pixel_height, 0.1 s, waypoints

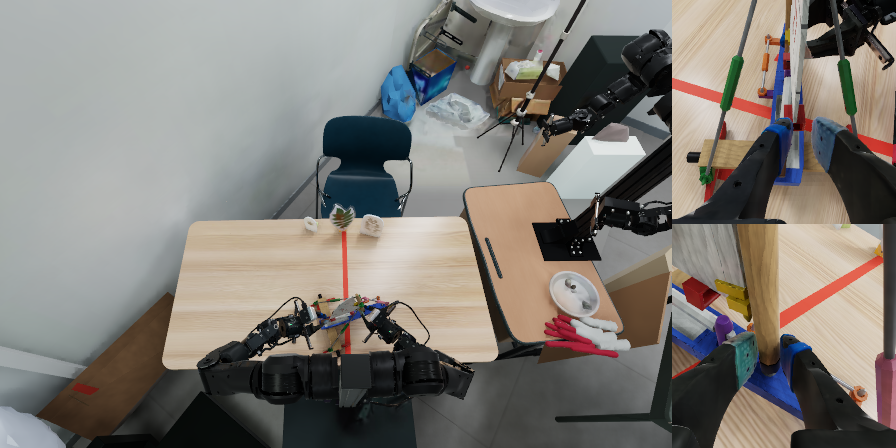R 104 1242 360, -66 32 68, 67 -16 73, 13. L -28 1182 308, 85 43 31, 35 -1 -94, 14. Camera 1329, 1 87 50, 100 -1 0

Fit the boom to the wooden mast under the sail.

R363309087501500501487 L322320148501491499501
